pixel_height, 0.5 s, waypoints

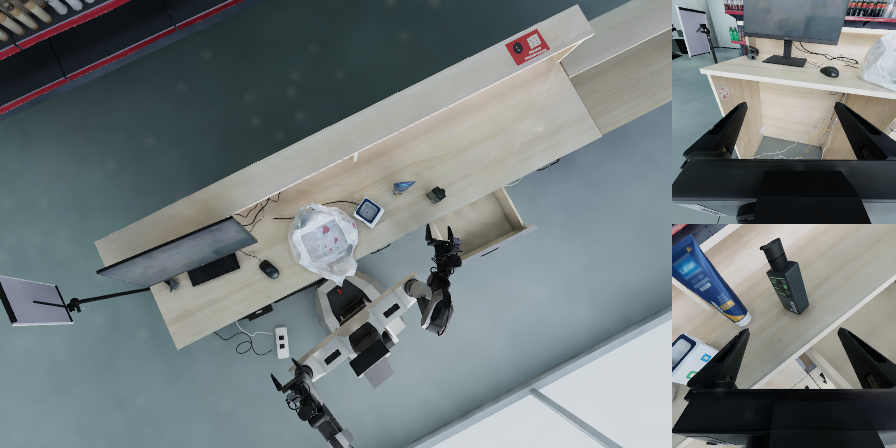R 452 1464 114, -1 24 97, 92 37 -8, 105. L -221 1487 -489, -61 -6 79, 80 -6 60, 106. Camera 1548, 0 100 9, 100 0 0

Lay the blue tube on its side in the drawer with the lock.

R403205097507488457501
